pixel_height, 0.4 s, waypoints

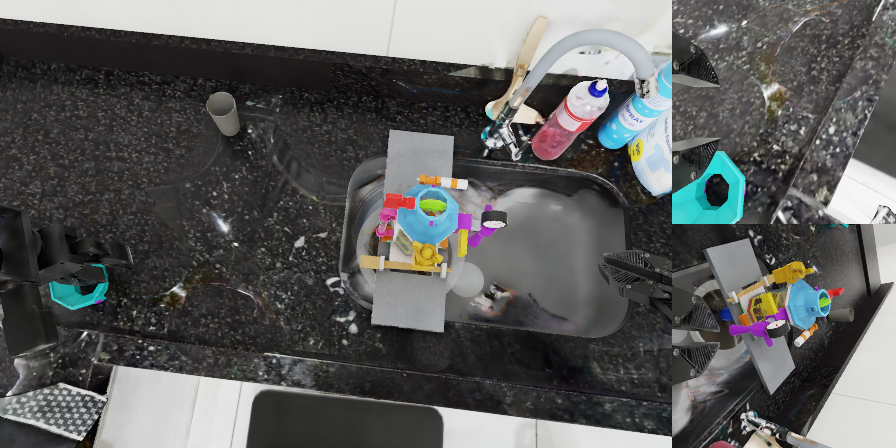R 379 674 156, -66 57 50, 60 -1 80, 10. L -350 773 176, 23 97 10, -91 25 -32, 48. Camera 884, 0 95 31, 100 0 0

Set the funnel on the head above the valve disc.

R612267211500500500499 L069277094489502528499
